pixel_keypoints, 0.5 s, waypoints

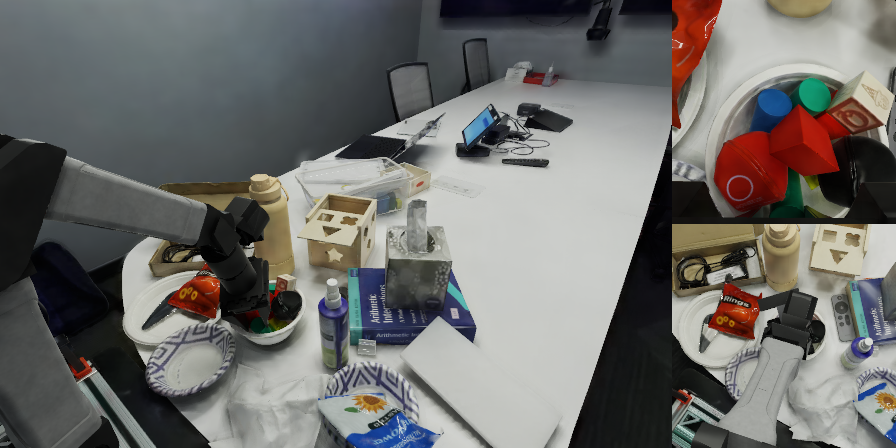R -149 187 645, 11 62 78, 98 -19 2, 35. Camera 558, -3 -85 -52

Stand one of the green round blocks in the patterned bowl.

R400605502406653503438643503
